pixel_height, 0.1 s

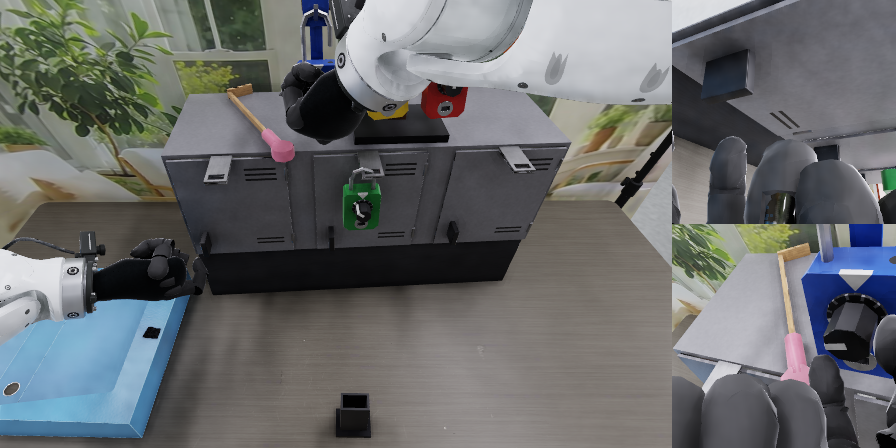R -19 222 477, -8 12 99, 70 -70 14, 31, tips -36 -134 198, -24 -164 196, -16 -120 109, -5 -119 103, 9 -115 89. L -255 498 428, -6 50 86, 100 0 7, 31, tips -36 152 179, -20 182 176, -9 140 101, 4 137 77, 16 137 66. Camera 697, 0 69 73, 100 0 0

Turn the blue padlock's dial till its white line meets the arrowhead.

R319092475500505500503t501500500i500501500r500500500l500500500 L182263199500500500499t500500500i500500500l500500500
